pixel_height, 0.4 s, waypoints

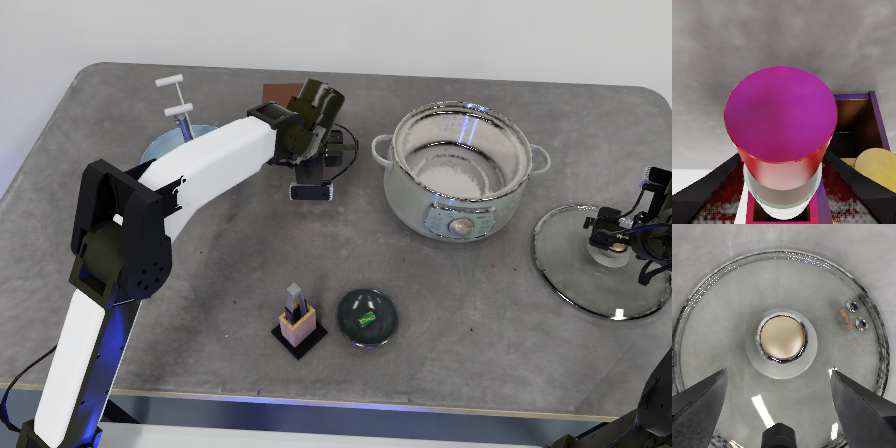R 458 618 411, 21 84 50, 92 0 -39, 63. L -37 627 613, 4 78 62, -100 2 4, 42. Camera 726, 1 81 58, 100 -1 0

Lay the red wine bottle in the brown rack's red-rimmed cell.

R627244108500500500501 L312150098499500500458
